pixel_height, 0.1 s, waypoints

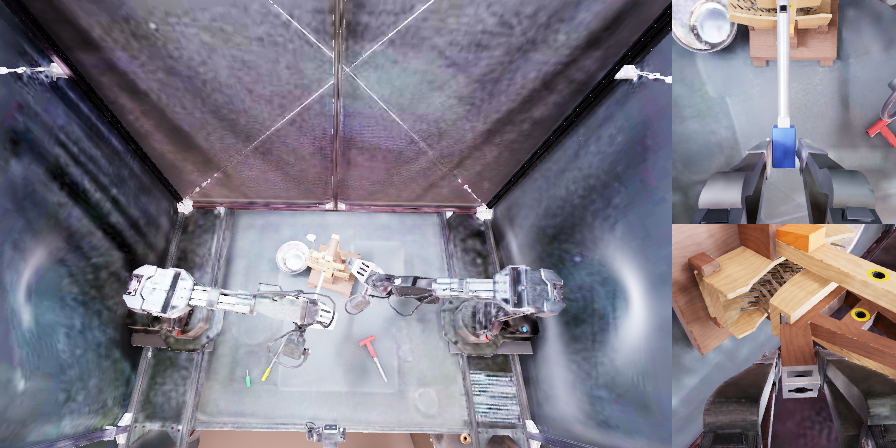R 63 1002 331, -56 65 51, -68 -72 18, 22. L -53 922 174, 4 98 21, 96 2 -29, 19. Camera 1142, 1 91 42, 100 -1 0

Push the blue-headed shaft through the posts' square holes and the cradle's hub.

R351263139500500500488 L314305227500501498489
